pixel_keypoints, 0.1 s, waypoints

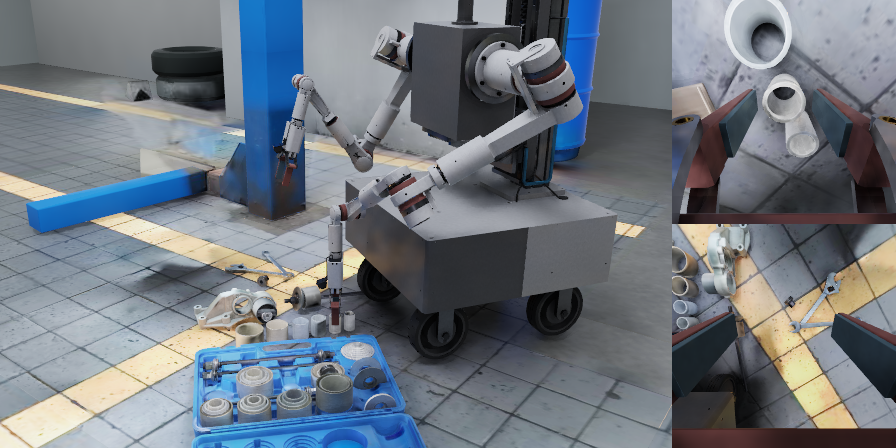R -174 -132 2172, -26 94 23, -32 -31 89, 78. L -1 269 1982, 0 94 34, 5 -34 94, 50. Camera 980, 0 -94 -34

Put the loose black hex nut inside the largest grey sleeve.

R455384500450444500442432500 L500569496501616498499634494
